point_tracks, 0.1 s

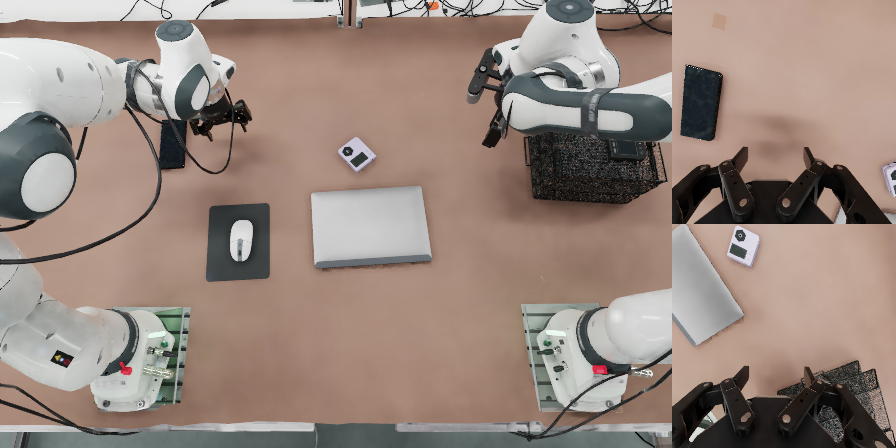R 371 -221 946, 3 32 95, 47 -84 27, 88. L -289 -241 1076, 4 34 94, 96 -27 6, 88. Camera 1022, -1 -32 -95
0: (512.9, 99.5, 0.832)
1: (484.7, 148.7, 0.931)
2: (501.3, 113.1, 0.960)
10: (214.0, 106.9, 0.964)
11: (248.0, 129.1, 1.080)
12: (208.8, 139.6, 1.073)

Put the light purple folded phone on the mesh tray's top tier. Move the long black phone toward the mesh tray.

0: (489.2, 97.7, 0.852)
1: (462.3, 145.2, 0.952)
2: (481.3, 111.3, 0.980)
10: (196.7, 103.7, 0.958)
11: (232.9, 126.2, 1.074)
12: (193.1, 135.0, 1.069)
